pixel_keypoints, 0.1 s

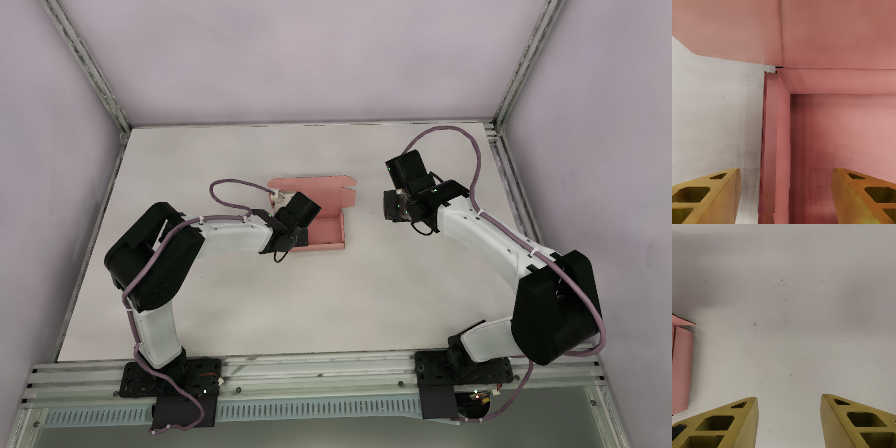R 148 -42 906, -4 -5 100, 100 -4 3, 30. L -121 17 1003, -6 -7 100, 100 -5 6, 43. Camera 900, 1 -53 -85

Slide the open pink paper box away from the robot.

R576473500553473500576472500 L448518511466511510438513510
